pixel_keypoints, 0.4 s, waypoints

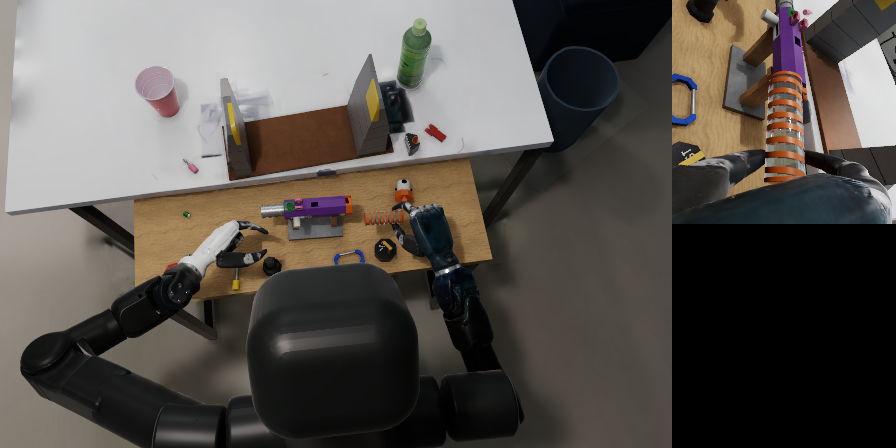R 124 -16 1189, -78 -23 59, -3 -92 -40, 24, tips -19 96 156, -25 144 171, -25 101 110, -42 106 103, -57 111 98. L -150 39 1166, 93 10 34, -2 -94 35, 34, tips 7 92 165, 4 139 181, 26 102 112, 42 102 104, 58 110 101. Camera 1219, -1 -33 -95

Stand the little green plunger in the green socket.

R593483535548474535548462544t500500500i500500500 L355509486405513518400553520t500500500i500500500
